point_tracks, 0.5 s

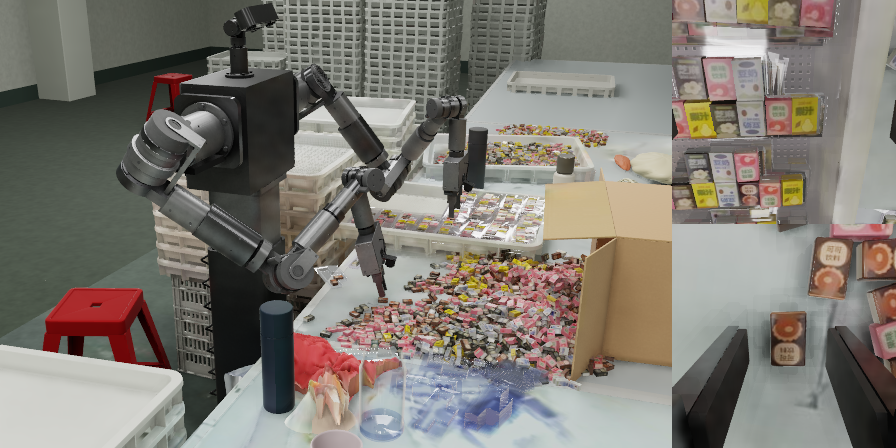R 117 165 1944, 26 92 30, -17 34 -92, 29. L 343 -44 2223, 1 95 31, -33 30 -89, 80. Camera 857, 0 -94 -34
0: (370.7, 245.8, 1.909)
1: (383.3, 284.9, 1.967)
2: (381.1, 293.1, 1.922)
10: (456.0, 168.5, 2.186)
11: (450.9, 213.7, 2.178)
12: (457.7, 204.0, 2.268)

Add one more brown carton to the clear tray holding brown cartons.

0: (371.5, 252.4, 1.914)
1: (383.6, 291.5, 1.972)
2: (381.7, 299.5, 1.927)
